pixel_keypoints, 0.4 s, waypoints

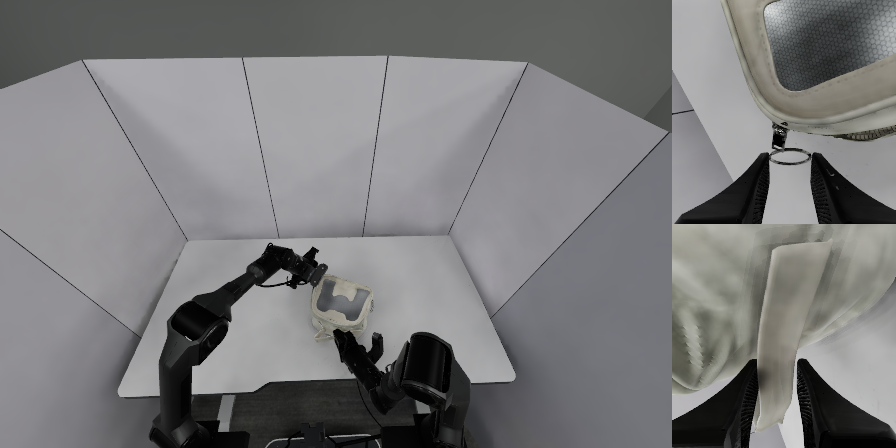R 7 345 815, -51 -30 81, 9 91 40, 25. L -76 165 913, 36 35 87, -51 85 -13, 28. Camera 904, 1 -70 -71

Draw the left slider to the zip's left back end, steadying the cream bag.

R527708504502660503503673498 L461560506476579506481565505
